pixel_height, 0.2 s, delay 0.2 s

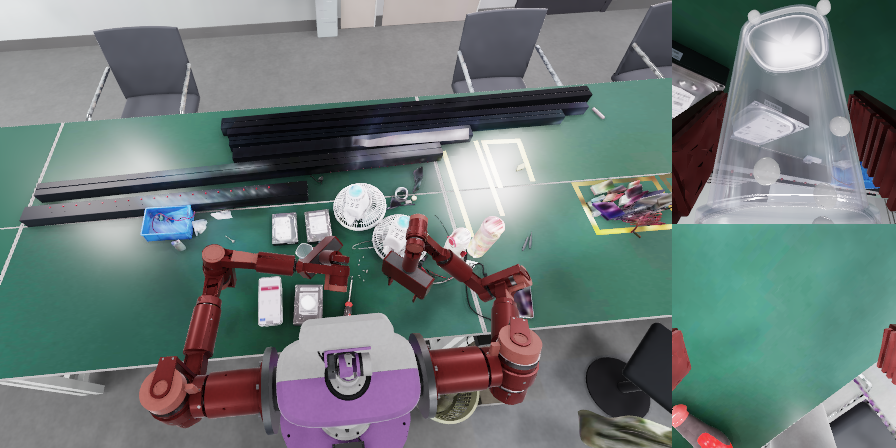R 212 1194 426, 2 100 -8, 77 -7 -64, 91. L -123 1205 564, -42 81 42, -67 4 -74, 53. Camera 1300, -1 87 50, 100 1 0

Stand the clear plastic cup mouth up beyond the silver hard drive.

R413289108501500500501 L307259077508501515493
